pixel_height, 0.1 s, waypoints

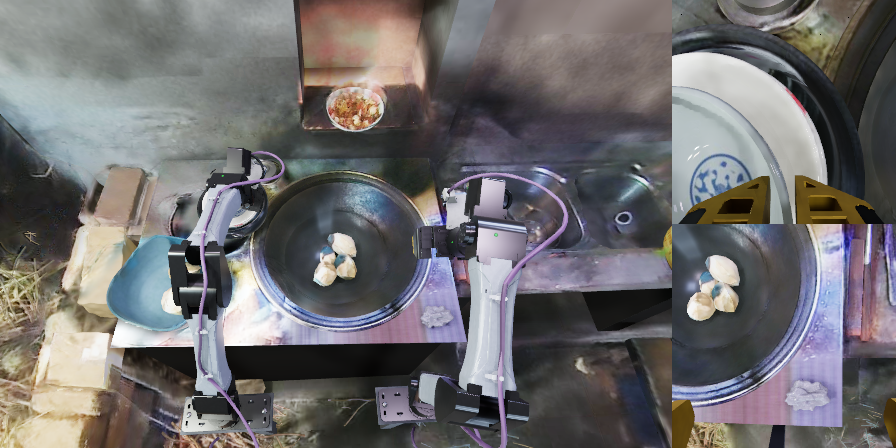R 235 688 373, -4 89 45, 100 2 4, 93. L -245 881 620, -5 88 47, 95 18 -23, 8. Camera 1157, 0 85 52, 100 -1 0

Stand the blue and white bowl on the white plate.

R446243470500499501500 L248194290512500502492
